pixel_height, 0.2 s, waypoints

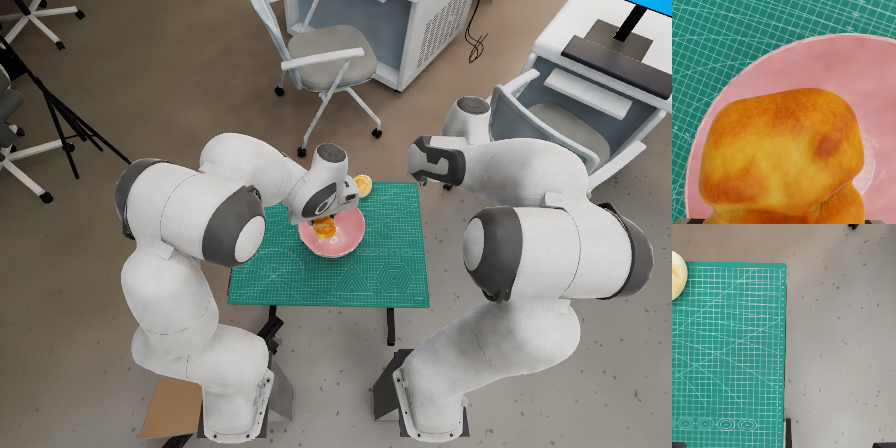R 291 883 623, -1 100 1, 100 1 0, 78. L -35 989 567, -11 99 -5, 92 12 37, 51. Camera 1137, 1 87 49, 100 -1 0

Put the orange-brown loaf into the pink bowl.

R440182253499500500500 L322225107500499500496
